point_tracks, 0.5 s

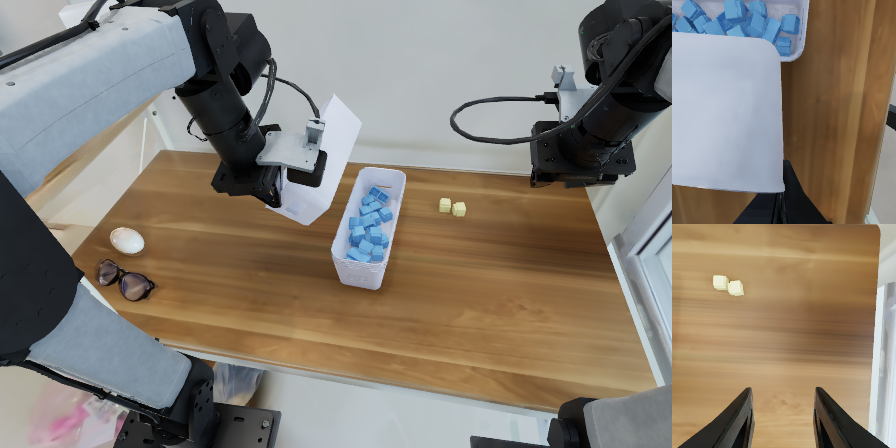R 295 -61 517, 12 32 94, 99 5 -14, 40. L -87 -35 532, 28 59 76, -16 81 -57, 1. Camera 550, -7 -68 -73
0: (599.0, 130.1, 0.404)
1: (528.4, 178.2, 0.521)
2: (575.6, 179.8, 0.513)
10: (233.3, 133.2, 0.441)
11: (272.5, 204.9, 0.526)
12: (276.3, 193.3, 0.538)

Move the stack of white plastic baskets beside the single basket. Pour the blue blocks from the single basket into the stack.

0: (599.0, 130.1, 0.404)
1: (528.4, 178.2, 0.521)
2: (575.4, 179.7, 0.513)
10: (205.1, 193.5, 0.493)
11: (192.6, 235.7, 0.586)
12: (198.2, 225.2, 0.596)
